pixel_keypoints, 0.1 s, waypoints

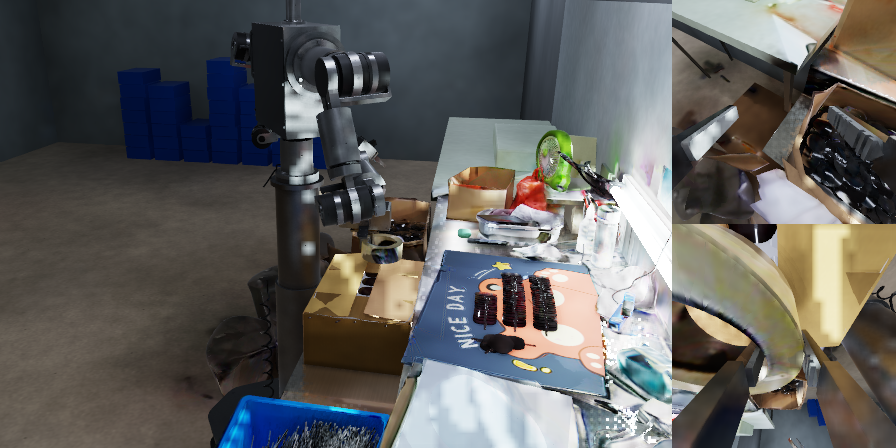R 88 62 1854, 5 78 62, -98 -7 18, 24. L 173 -251 2537, 69 53 50, 36 34 -87, 78. Base. Camera 923, 0 -94 -34

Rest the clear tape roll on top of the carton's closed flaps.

R518503454525554456514552455 L523381500548412500537403500 B500500500
